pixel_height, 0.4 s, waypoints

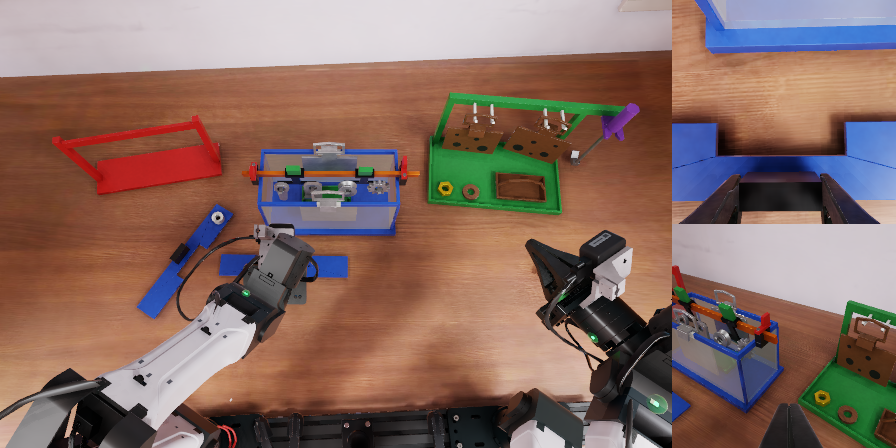R 259 545 172, -52 21 83, 85 0 53, 0. L -101 765 199, 0 87 50, 100 0 -1, 35. Camera 797, 0 94 35, 100 0 0

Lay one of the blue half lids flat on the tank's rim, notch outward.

R534249252500500500500 L280258093504502499465
